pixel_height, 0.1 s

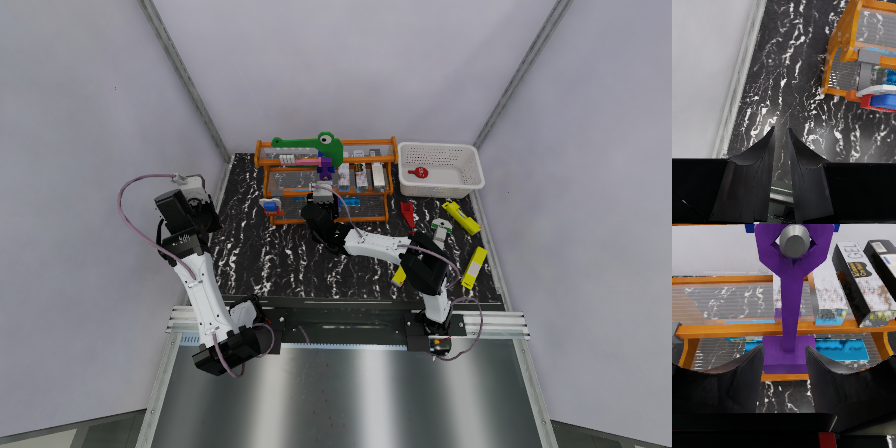R -46 762 528, 1 17 99, 100 -4 0, 45. L -373 678 409, -16 57 81, 98 -1 20, 15. Camera 975, -1 87 49, 100 1 0

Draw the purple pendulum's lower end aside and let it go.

R327205210497500497499 L214216297500500500499
